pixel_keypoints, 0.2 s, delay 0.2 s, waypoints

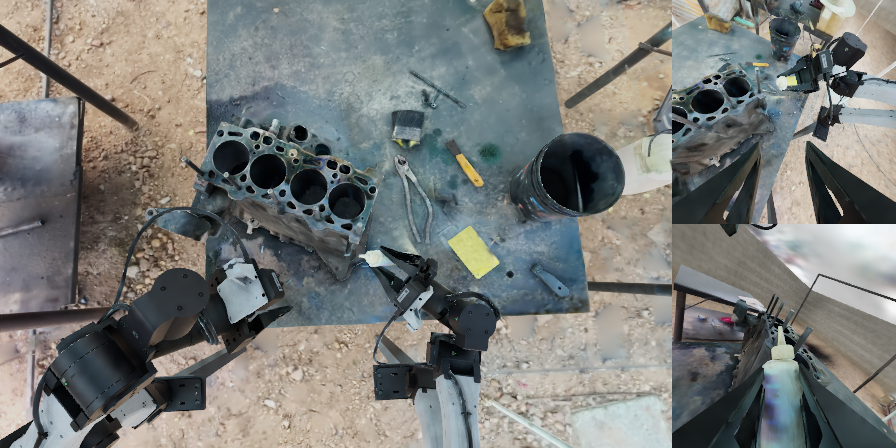R 80 65 690, -81 -58 8, 52 -78 -36, 34. L -89 106 569, 71 -13 69, 46 83 -32, 48. Camera 981, 0 -17 -99

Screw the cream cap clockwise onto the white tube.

R612618548558563558572540568 L344656456439647446418581456
